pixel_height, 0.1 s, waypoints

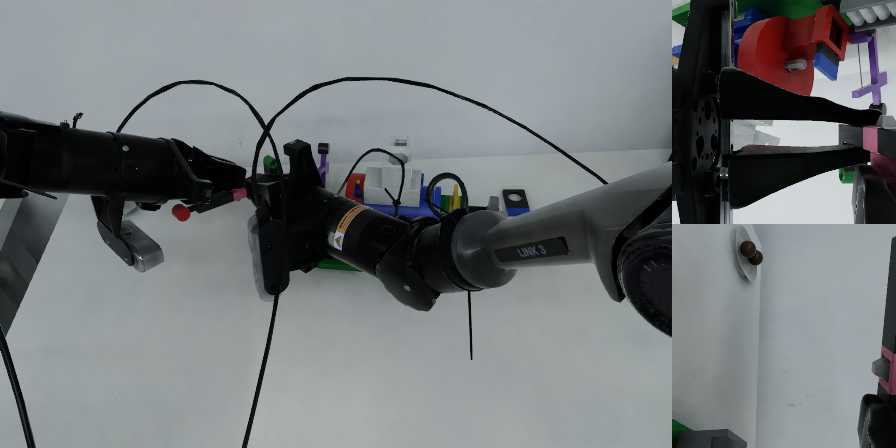R -108 413 458, -74 16 66, 2 -96 27, 10. L -135 387 452, 69 56 46, -65 20 73, 11. Camera 547, -4 72 69, 100 5 0

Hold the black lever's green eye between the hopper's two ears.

R259187135500500501490 L229168169503501499489
